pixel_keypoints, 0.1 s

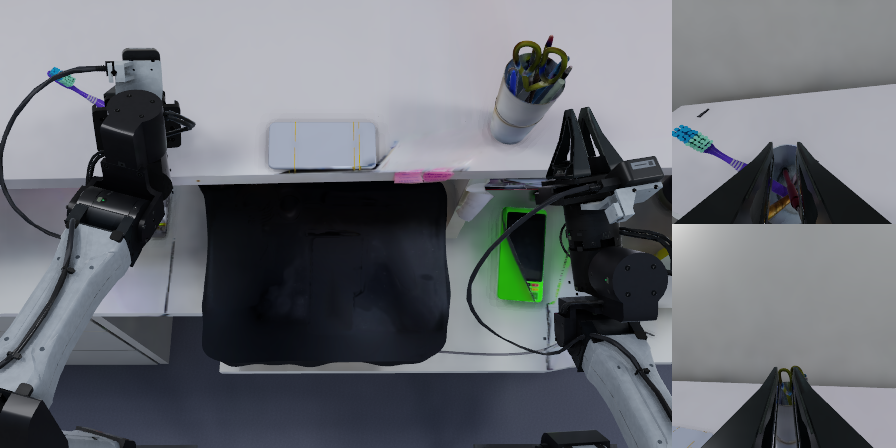R 273 -116 742, -16 -98 -7, 98 -17 13, 16. L -267 -179 864, -28 -73 63, 95 -10 30, 25. Camera 1049, 1 -36 -93

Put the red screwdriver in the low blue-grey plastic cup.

R754503500723350499757343500 L306404448317303449276307448
